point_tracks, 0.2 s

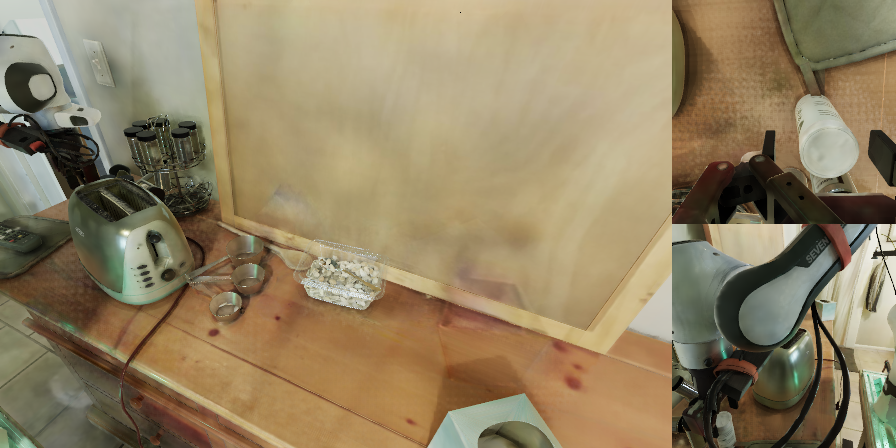R -646 -87 836, -6 83 56, -89 -30 34, 70. Camera 544, 6 -81 -58
0: (65.1, 145.1, 0.769)
1: (95.0, 194.9, 0.821)
2: (73.2, 185.7, 0.852)

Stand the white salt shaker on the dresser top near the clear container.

0: (68.2, 152.0, 0.781)
1: (98.0, 200.3, 0.836)
2: (76.4, 190.5, 0.866)
